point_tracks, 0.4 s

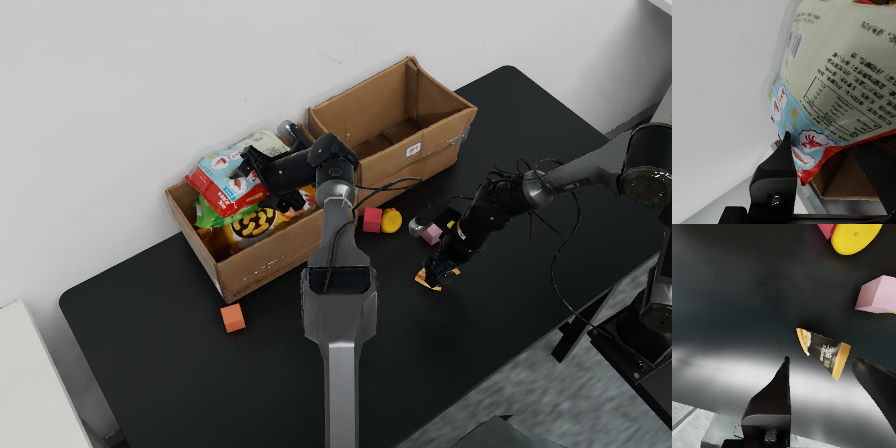R 204 82 1178, -19 50 84, 70 -53 47, 75. L -154 -66 1132, -69 17 71, 62 64 45, 68. Camera 1066, 0 -59 -81
0: (467.8, 236.6, 1.077)
1: (428.5, 282.4, 1.155)
2: (460.1, 253.6, 1.200)
10: (293.2, 172.2, 1.047)
11: (266.9, 203.3, 1.152)
12: (233.6, 170.5, 1.112)

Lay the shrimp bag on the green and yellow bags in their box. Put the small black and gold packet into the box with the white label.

0: (458.3, 246.3, 1.107)
1: (421.1, 290.9, 1.185)
2: (450.3, 260.6, 1.231)
10: (292.1, 170.8, 1.049)
11: (260.9, 197.2, 1.147)
12: (238.2, 174.9, 1.120)
